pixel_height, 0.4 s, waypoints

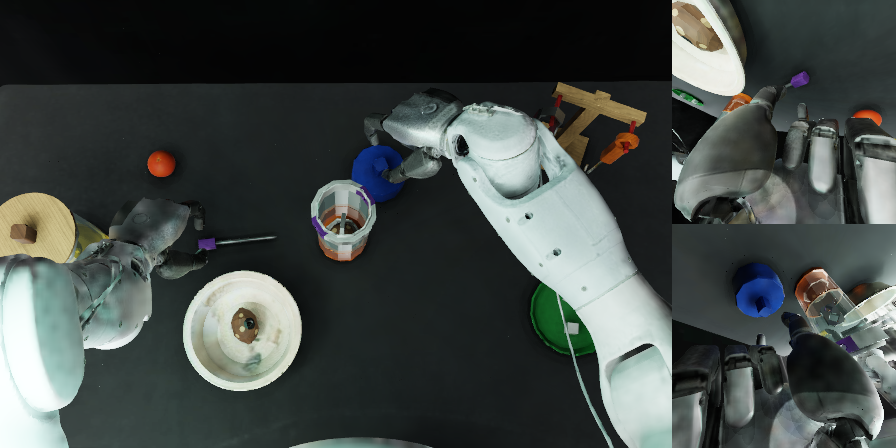R 72 854 318, -28 96 -5, 32 4 -95, 42, tips -56 -65 200, -52 -117 200, -26 -72 102, -8 -80 92, 10 -87 83. L -206 897 201, 25 97 5, -18 0 98, 30, tips -45 77 193, -44 115 193, -23 77 100, -6 82 91, 13 89 80. Camera 951, 0 97 24, 100 0 0

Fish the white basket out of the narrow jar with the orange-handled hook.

R388141158500500500502t500500500i500500500r500500500 L200239054500500500503t500500500m500500500r500500500
